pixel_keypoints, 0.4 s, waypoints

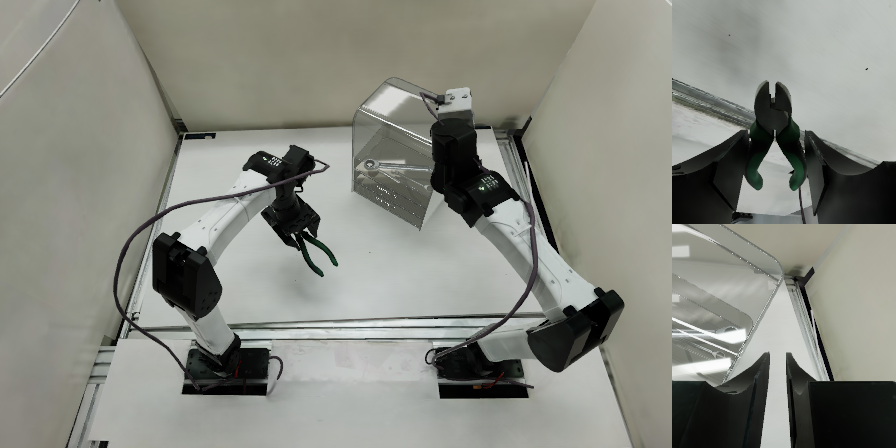R 271 -175 786, 35 -67 66, 88 0 -47, 13. L -79 35 896, 7 45 89, 77 -60 24, 46. Camera 956, -3 -52 -85

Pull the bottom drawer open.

R617469477608412480629402467 L452488478465518475459526487
